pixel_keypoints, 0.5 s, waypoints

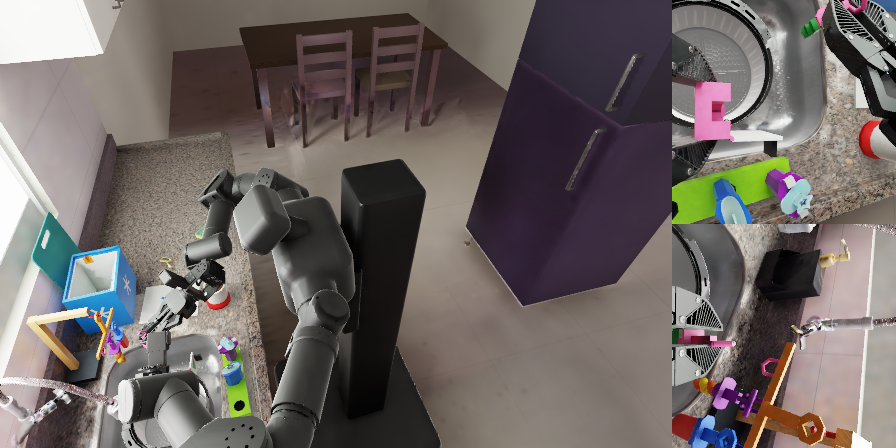R -534 316 1124, -68 72 -15, -66 -51 54, 14. L -407 417 1060, -9 28 95, 98 -12 13, 47. Camera 1164, 0 -73 -69

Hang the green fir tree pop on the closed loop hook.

R333651476298690499298681495 L333742500351734497343736503
